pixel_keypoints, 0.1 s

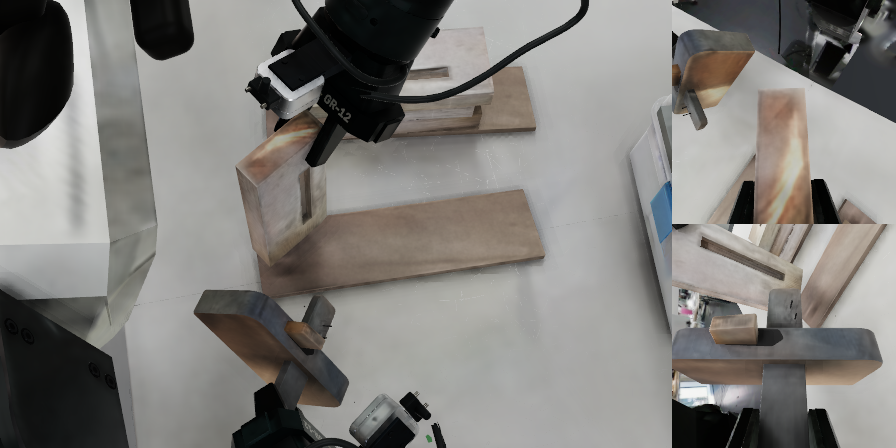R -49 164 834, -25 -58 78, 49 62 61, 29. L -25 -78 856, -47 70 55, -69 -67 27, 28. Camera 988, 0 -38 -93

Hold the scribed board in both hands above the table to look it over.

R506894474453776500479804483 L536162491457313490482349494
